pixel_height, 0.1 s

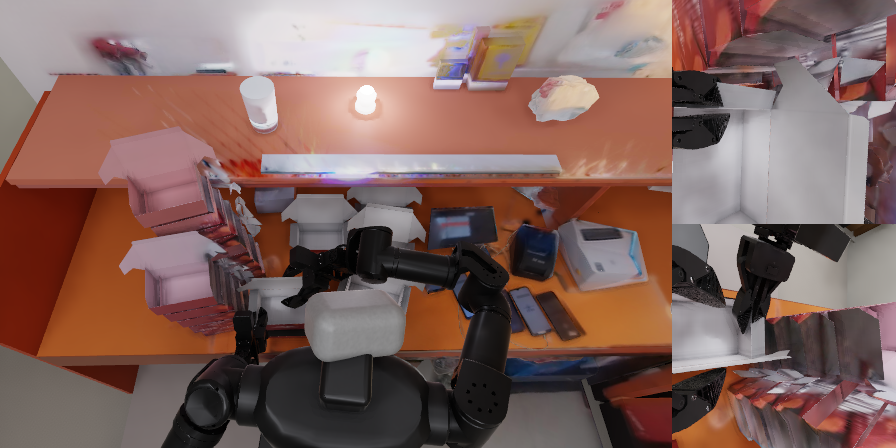R -130 1093 444, -70 72 -2, -3 -1 100, 70. L -216 1212 424, -1 56 83, 100 -4 4, 4. Camera 1321, 2 85 52, 100 -2 0

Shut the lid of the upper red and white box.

R283296225499500500501 L259310109500500500496
